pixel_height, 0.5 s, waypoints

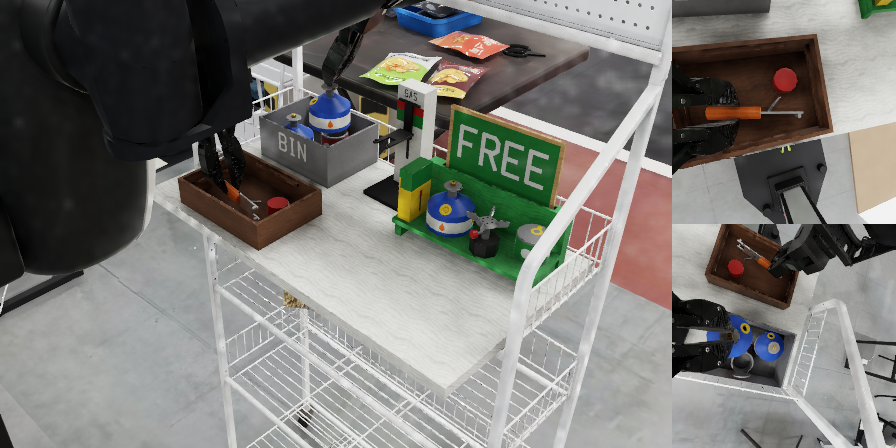R -9 487 1135, -36 91 20, 46 -1 89, 9. L -179 633 1027, 18 96 -23, -81 1 -59, 17. Camera 720, 0 57 82, 100 0 0

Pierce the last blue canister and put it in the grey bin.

R330078232500500501491 L229189082500500500483
